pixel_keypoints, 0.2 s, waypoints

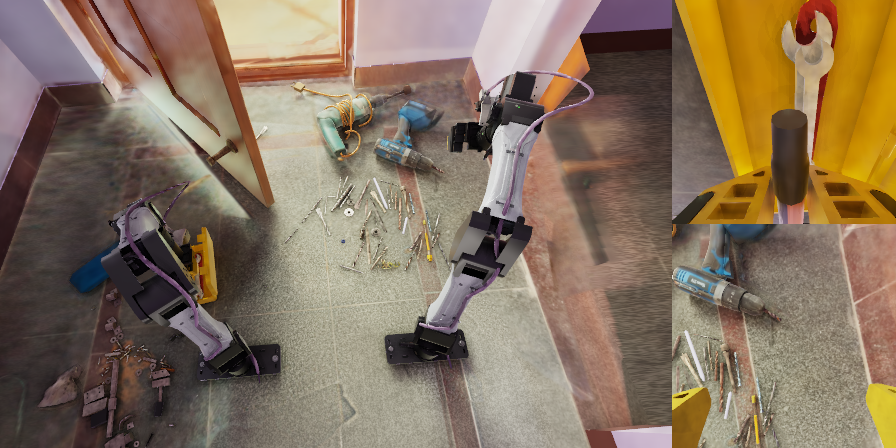R 342 -192 893, 3 -2 100, 100 6 -3, 94. L -394 132 962, 10 60 79, 97 -25 6, 17. Camera 964, -1 -47 -88

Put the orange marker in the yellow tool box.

R659366500614381500664385500 L332537500354571503348575503
